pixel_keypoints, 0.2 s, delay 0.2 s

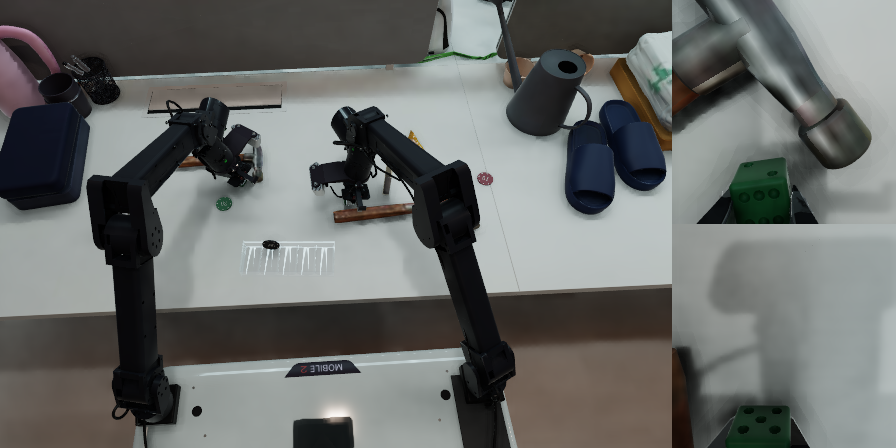R 32 -63 985, -15 53 84, -12 -85 51, 25. L -238 -112 1007, 16 28 95, 83 48 -28, 27. Camera 842, -2 -49 -87

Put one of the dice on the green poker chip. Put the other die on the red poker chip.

R523411498514466503513450496 L383402503408438505399429501
